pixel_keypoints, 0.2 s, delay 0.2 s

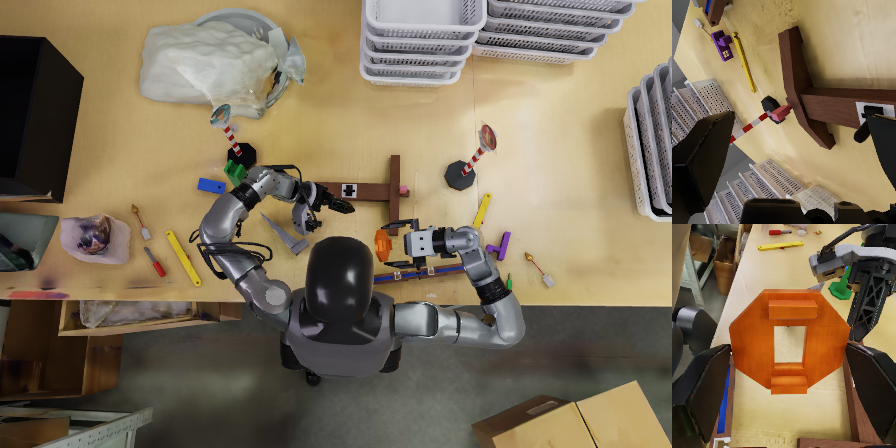R 111 46 1133, -90 9 43, -7 -100 5, 70. L 10 -45 1249, 76 22 61, -56 -25 79, 81. Camera 1340, 0 -22 -98

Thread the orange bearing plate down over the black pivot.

R605526500552549501550515499 L467478507514492473521501448
